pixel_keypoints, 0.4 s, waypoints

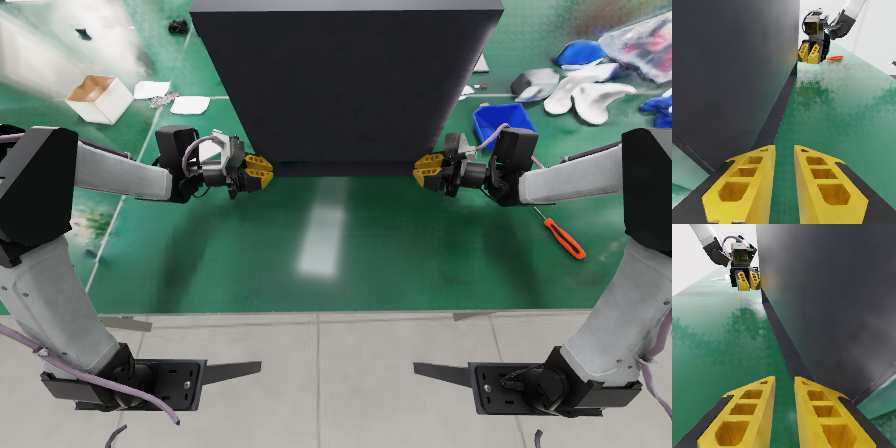R 193 -126 612, -93 -18 32, 30 -88 38, 15. L -159 -122 615, 96 -10 26, 21 89 -41, 15. Camera 563, -1 -44 -90

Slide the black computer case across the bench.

R643420496584419509589398512 L373416493431421508427400511
